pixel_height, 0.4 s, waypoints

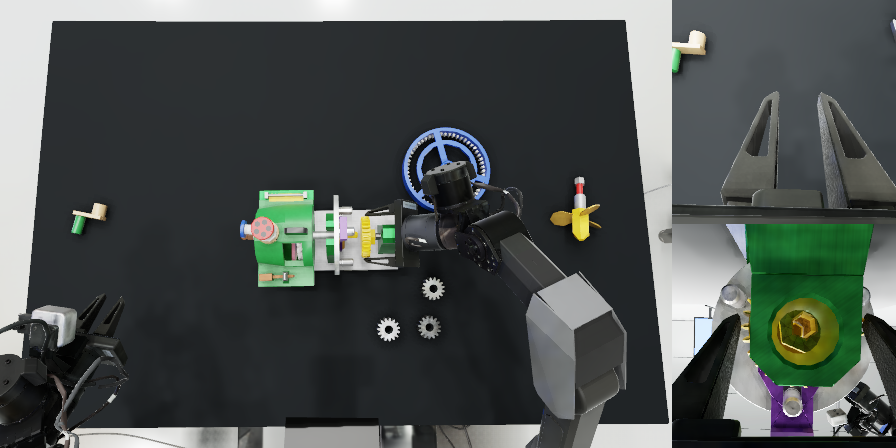R 57 758 82, -75 66 1, 1 3 -100, 72. L -337 663 -28, 12 61 78, 99 0 -15, 21. Camera 853, 0 99 14, 100 0 0

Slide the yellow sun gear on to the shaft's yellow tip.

R370235100502500501458 L110304191500500500500
